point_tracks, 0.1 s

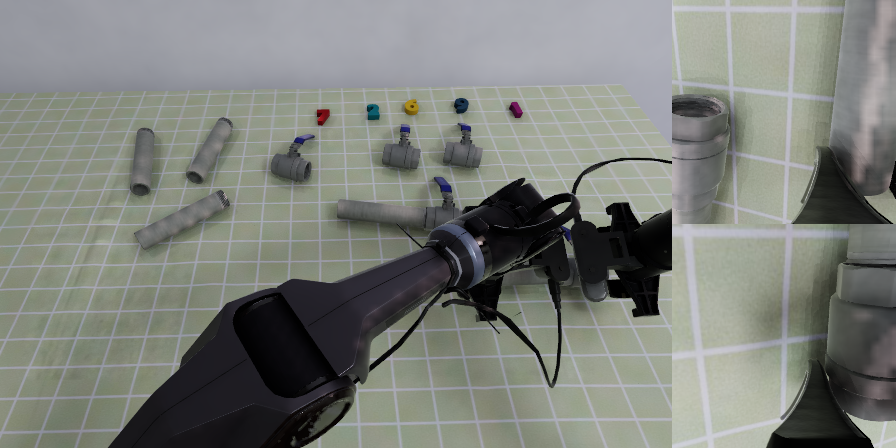R 371 66 610, 0 33 94, -3 -94 33, 43. L 184 70 606, 5 31 95, 3 95 -31, 32. Camera 551, -2 -62 -78
0: (658.0, 247.3, 0.497)
1: (603.1, 292.8, 0.600)
2: (592.8, 249.5, 0.620)
10: (491.2, 252.8, 0.492)
11: (468.7, 292.2, 0.598)
12: (464.2, 255.9, 0.614)

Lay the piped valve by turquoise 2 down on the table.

0: (655.5, 241.5, 0.500)
1: (599.6, 281.1, 0.607)
2: (592.0, 246.5, 0.622)
10: (494.5, 260.7, 0.492)
11: (475.6, 285.6, 0.605)
12: (472.0, 256.4, 0.613)
